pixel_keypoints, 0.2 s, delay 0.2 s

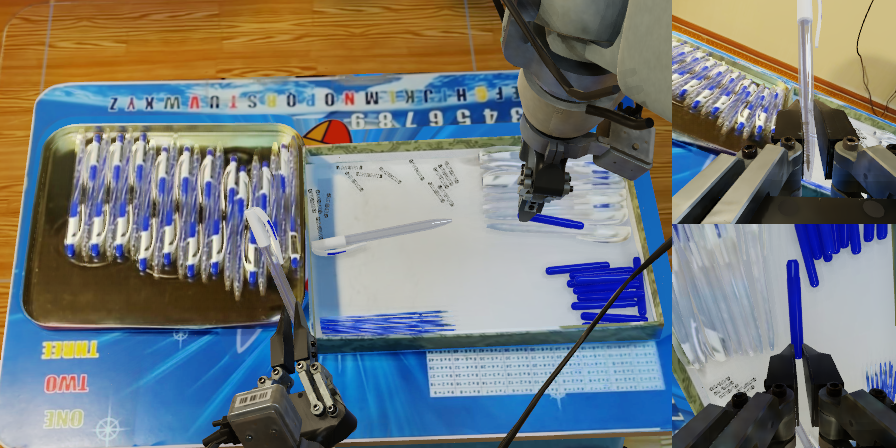R 171 -11 989, -3 51 86, -14 85 -51, 6. L -36 75 909, -5 -82 57, 91 -27 -31, 9. Camera 916, 0 -51 -86

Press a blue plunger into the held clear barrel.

R681342473640444474635472476 L462835500468629502446638498
